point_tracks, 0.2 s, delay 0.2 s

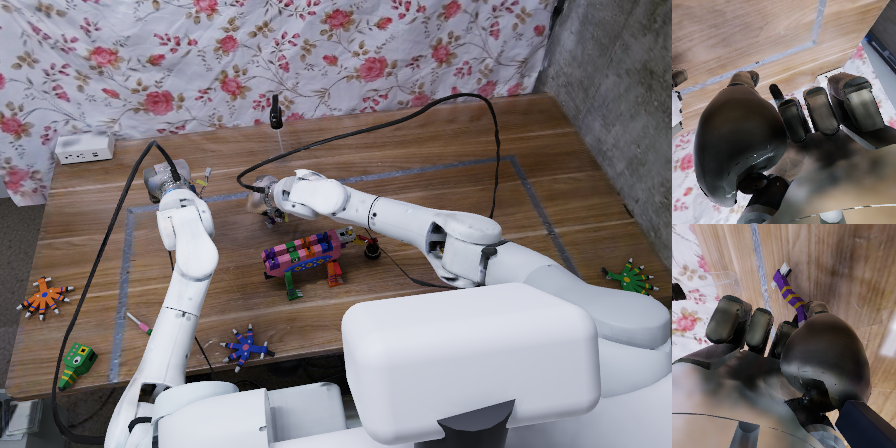R -150 -16 1305, 20 41 89, 76 52 -40, 9, tips 4 -162 234, 5 -179 236, 9 -149 145, 31 -152 139, 49 -153 126. L -323 -60 1185, -1 37 93, -70 -67 26, 21, tips -31 156 224, -30 185 221, -17 158 128, 3 162 122, 21 171 111. Camera 1060, 0 -62 -78
0: (258.0, 194.8, 1.198)
1: (269.8, 214.5, 1.311)
2: (278.4, 220.7, 1.299)
3: (0.004, -0.162, 0.234)
4: (0.005, -0.179, 0.236)
5: (0.009, -0.149, 0.145)
6: (0.031, -0.152, 0.139)
7: (0.049, -0.153, 0.126)
10: (175.1, 171.6, 1.073)
11: (183.8, 190.6, 1.190)
12: (195.5, 202.8, 1.179)
13: (-0.031, 0.156, 0.224)
14: (-0.030, 0.185, 0.221)
15: (-0.017, 0.158, 0.128)
16: (0.003, 0.162, 0.122)
17: (0.021, 0.171, 0.111)

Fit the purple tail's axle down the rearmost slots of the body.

0: (261.1, 180.9, 1.152)
1: (268.2, 207.3, 1.260)
2: (273.9, 212.1, 1.252)
10: (180.4, 201.6, 1.059)
11: (188.7, 213.8, 1.178)
12: (199.2, 229.5, 1.167)
